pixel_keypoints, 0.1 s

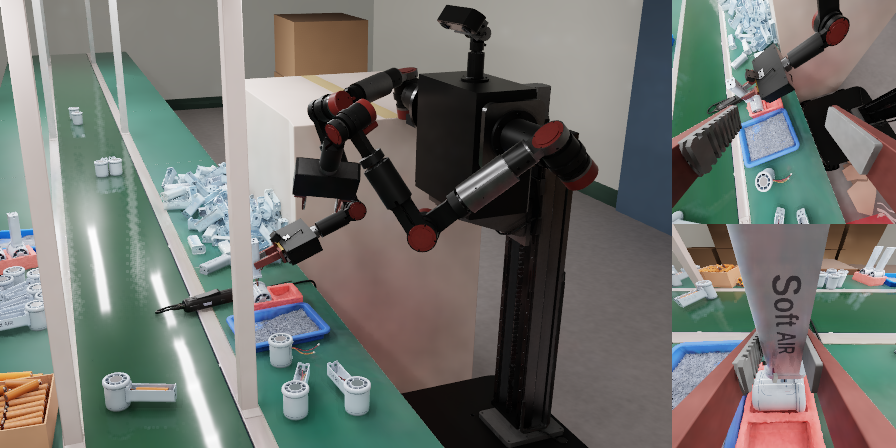R -202 97 1967, -88 45 -17, -34 -34 88, 30. L -36 -44 1768, -13 47 87, 99 9 10, 70. Camera 903, 0 -94 -34

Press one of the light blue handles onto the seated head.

R464524499425558505423554492 L490431500504474500464469500
